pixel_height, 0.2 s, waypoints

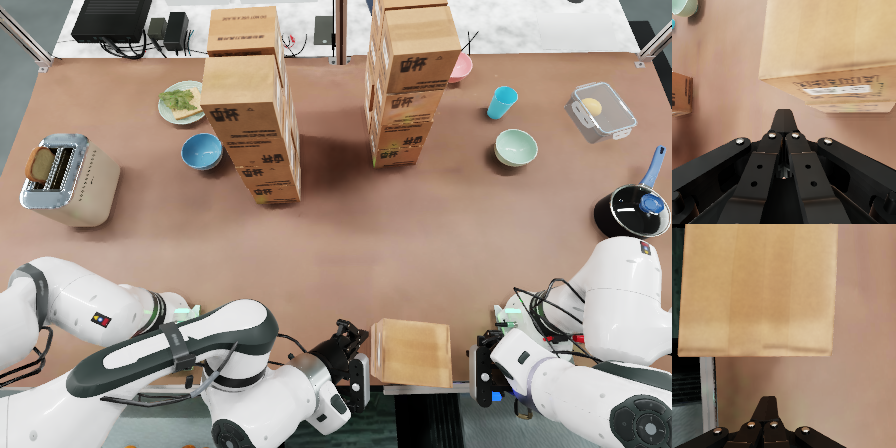R 284 774 -3, -17 96 22, 3 -21 98, 0. L 45 769 36, 54 73 42, 1 49 -87, 1. Camera 1025, -1 93 36, 100 1 0

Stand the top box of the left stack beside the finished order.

R485324318502500503500 L353307292498502506499
